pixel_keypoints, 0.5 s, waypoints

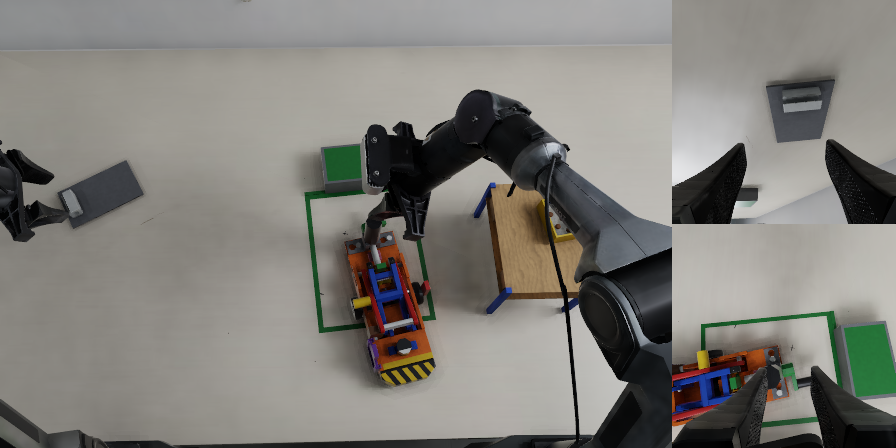R 57 -33 795, -51 36 78, -4 -92 40, 37. L -432 -40 854, 41 12 91, -46 -83 32, 67. Camera 850, 0 -41 -91

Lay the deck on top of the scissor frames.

R595408500542490501539440499 L144441549207429543227496540
